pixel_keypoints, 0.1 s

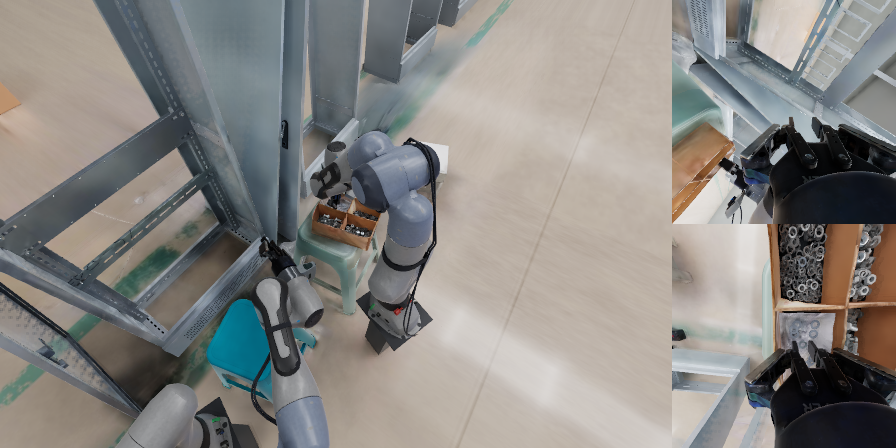R 1 -87 1405, 0 55 84, -38 77 -50, 25. L -236 63 1101, -51 -59 62, -54 -35 -77, 38. Camera 1208, 0 -54 -84

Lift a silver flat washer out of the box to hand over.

R500445500501468496499473505 L447561500426522496439532504
